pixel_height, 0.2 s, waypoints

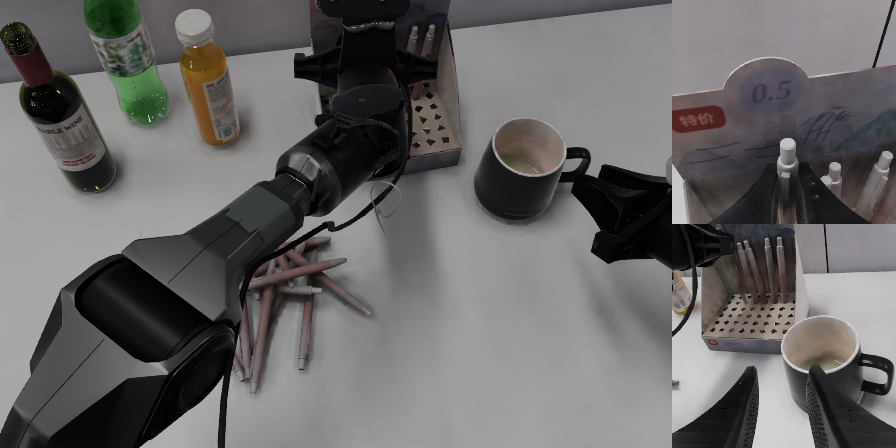R 242 522 342, -50 37 79, 87 22 45, 25. L 30 547 547, 0 43 90, 100 1 0, 9. Camera 697, 0 87 50, 100 0 0

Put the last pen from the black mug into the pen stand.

R619199169515470482499 L364037155501500501491
